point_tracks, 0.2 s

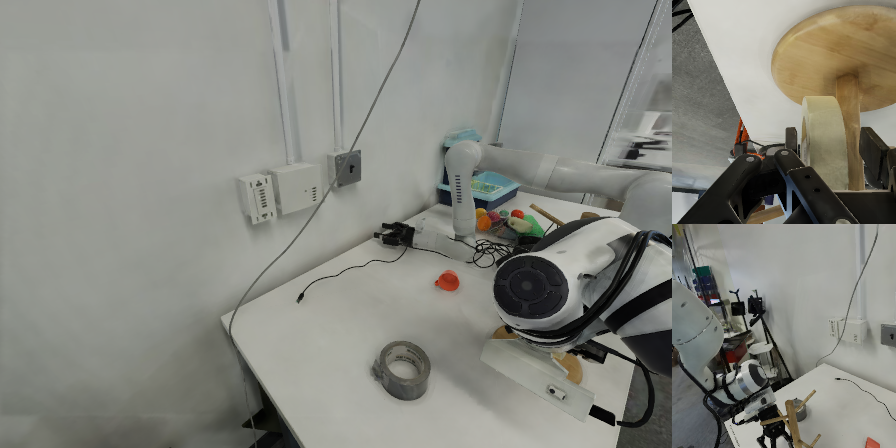R 418 223 520, 62 45 65, -62 -24 75, 49. Camera 560, -5 -89 -45
0: (548.4, 328.6, 0.442)
1: (578.8, 351.7, 0.494)
2: (534.2, 331.3, 0.546)

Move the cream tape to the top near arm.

0: (551.4, 330.1, 0.440)
1: (580.1, 354.2, 0.493)
2: (534.7, 333.3, 0.545)
